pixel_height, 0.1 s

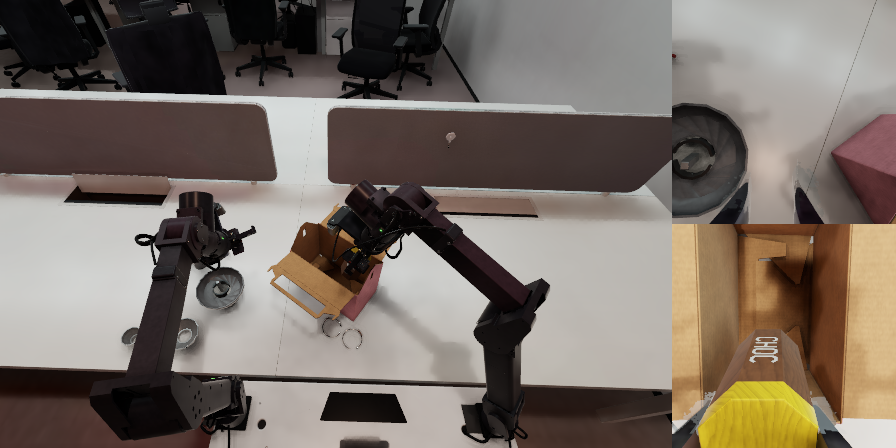R 64 588 389, -24 95 20, 60 -2 80, 52. L -247 608 419, 4 87 49, 92 -23 32, 24. Camera 817, 1 77 64, 100 -2 0

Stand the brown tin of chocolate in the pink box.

R359267181483499493488 L227265190508451479501
